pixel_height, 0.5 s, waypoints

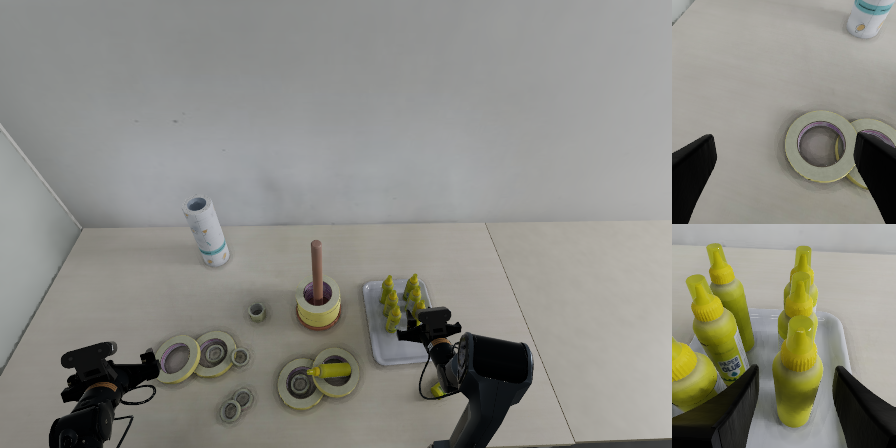R 244 891 462, -12 42 90, 99 -1 14, 54. L -431 765 278, -29 66 70, 94 4 35, 99. Camera 963, 1 75 66, 100 -2 0

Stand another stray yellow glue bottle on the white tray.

R435334098473529510501 L123363198500500500501
